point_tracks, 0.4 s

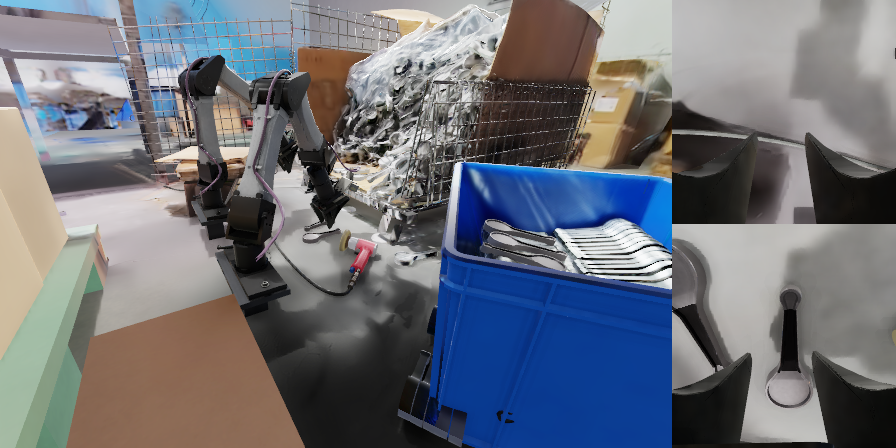R -31 -9 1006, 31 75 59, 52 38 -76, 52. L -196 -225 1194, 41 71 57, 51 34 -79, 41. Camera 438, 0 -92 -39
0: (314.3, 192.8, 0.935)
1: (321.8, 217.5, 1.033)
2: (332.3, 225.4, 0.978)
10: (271.6, 142.5, 1.126)
11: (290.5, 169.8, 1.170)
12: (284.6, 166.9, 1.218)

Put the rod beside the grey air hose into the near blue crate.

0: (313.0, 202.4, 0.948)
1: (319.6, 228.3, 1.039)
2: (330.0, 235.7, 0.982)
10: (271.6, 142.5, 1.126)
11: (290.5, 169.8, 1.170)
12: (284.6, 166.9, 1.219)
